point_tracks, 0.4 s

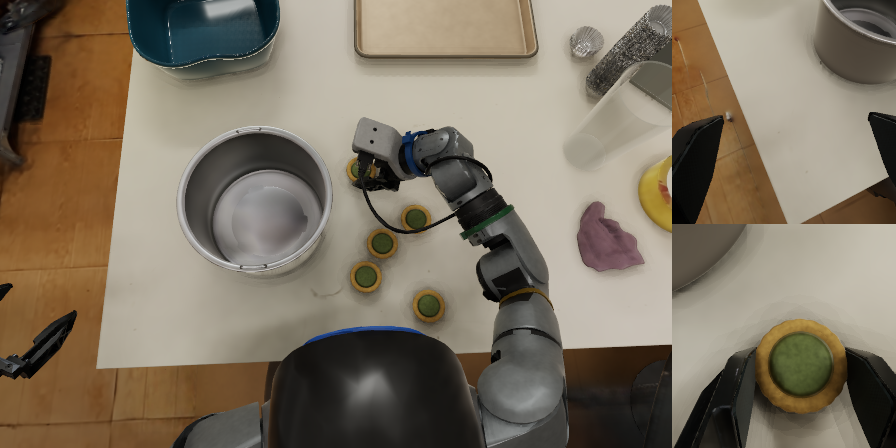R 42 -90 708, -65 6 76, 25 -93 29, 47. L -332 90 467, 30 -56 77, 94 33 -12, 82. Camera 665, 0 -29 -96
0: (418.0, 157.0, 0.617)
1: (356.2, 188.1, 0.698)
2: (365.5, 152.3, 0.718)
10: (-80.7, 401.7, 0.374)
11: (74.3, 322.1, 0.461)
12: (-4.3, 289.3, 0.473)

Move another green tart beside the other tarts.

0: (421.0, 153.8, 0.602)
1: (358.0, 186.2, 0.684)
2: (366.8, 151.5, 0.703)
